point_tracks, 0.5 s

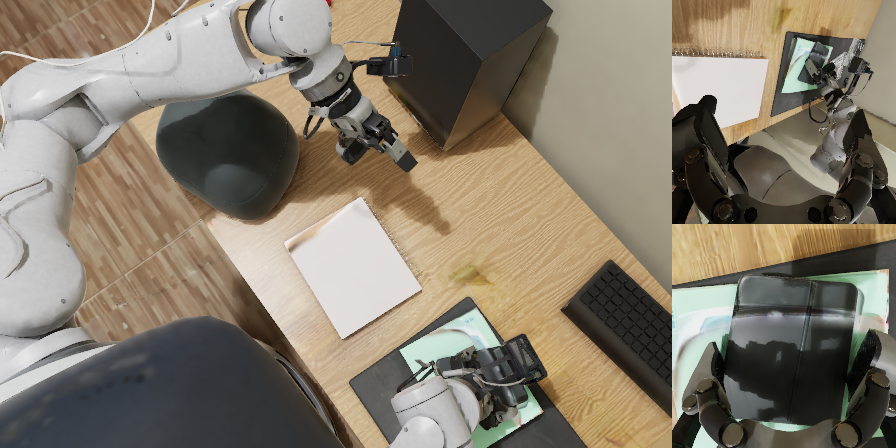R 255 262 900, 54 1 84, 43 86 -28, 110. L 75 -94 796, 55 61 56, 56 23 -80, 100. Camera 974, 0 -27 -96
0: (463.9, 399.0, 0.798)
1: (468.6, 344.4, 0.918)
2: (508.0, 417.4, 0.881)
10: (342.2, 100.8, 0.728)
11: (413.6, 166.8, 0.748)
12: (362.4, 155.7, 0.844)

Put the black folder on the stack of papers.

0: (463.5, 397.9, 0.800)
1: (466.6, 343.6, 0.919)
2: (507.0, 412.2, 0.885)
10: (342.3, 100.7, 0.728)
11: (413.6, 166.8, 0.748)
12: (362.3, 155.7, 0.844)
